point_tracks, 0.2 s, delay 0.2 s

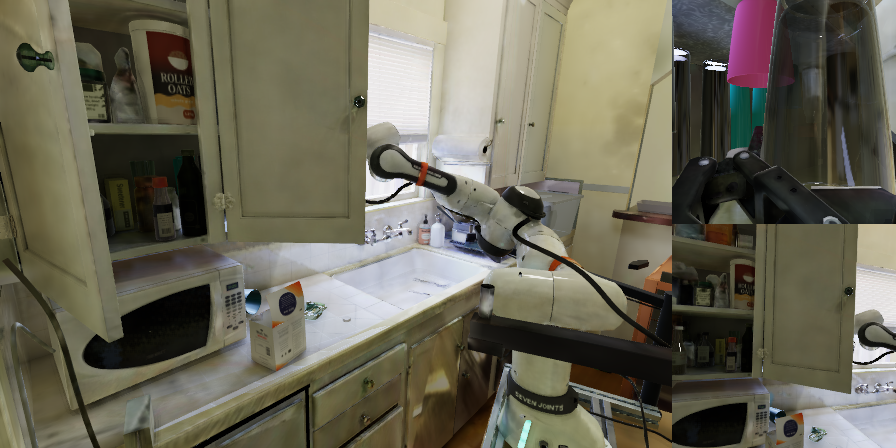R -130 -145 1097, -91 42 3, 7 21 -98, 80. Camera 632, 0 -97 -24
0: (329.3, 161.3, 1.093)
1: (295.1, 176.3, 1.145)
2: (293.5, 179.0, 1.048)

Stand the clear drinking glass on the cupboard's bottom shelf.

0: (321.9, 164.8, 1.094)
1: (287.0, 181.0, 1.118)
2: (287.2, 182.5, 1.060)
